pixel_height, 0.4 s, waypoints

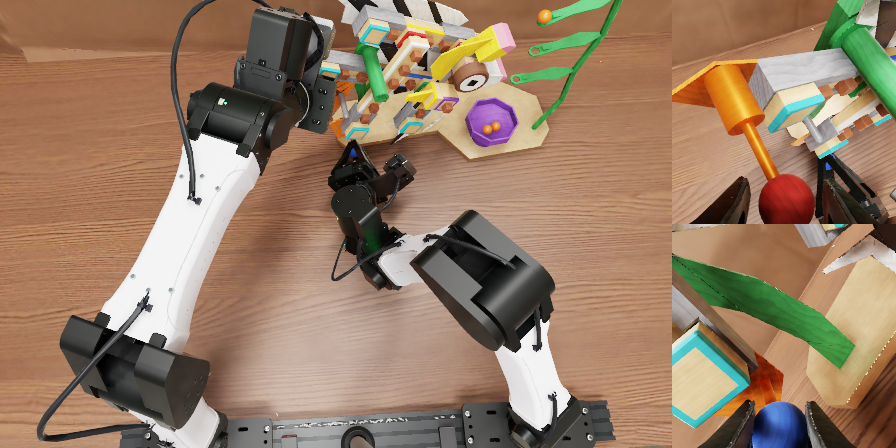R 34 796 431, -3 18 98, 51 85 -14, 25. L -38 590 415, 21 73 65, 95 0 -31, 37. Camera 888, 0 94 34, 100 0 0

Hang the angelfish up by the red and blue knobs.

R356151091500500500497 L310093289498500501499
